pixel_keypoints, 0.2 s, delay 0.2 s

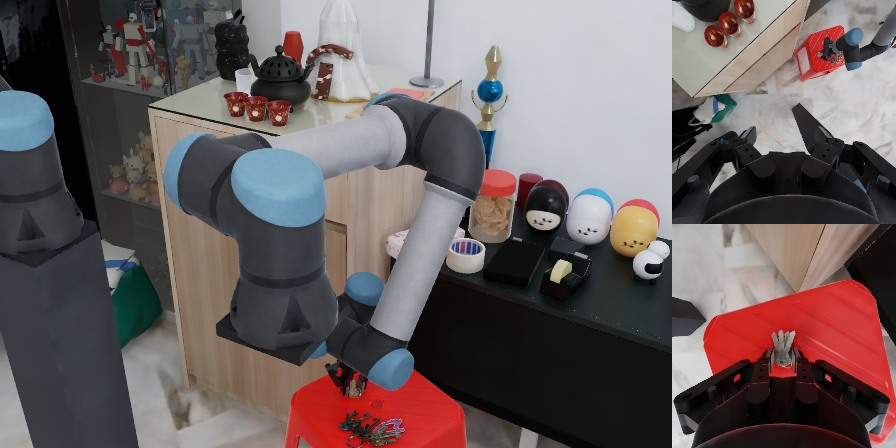R 37 348 1512, -6 79 61, 93 -17 32, 26. L -356 -377 1321, -1 89 46, 36 43 -83, 85. Camera 1048, 0 -88 -48

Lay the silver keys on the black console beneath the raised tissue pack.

R522672492513731496522727490 L304119500
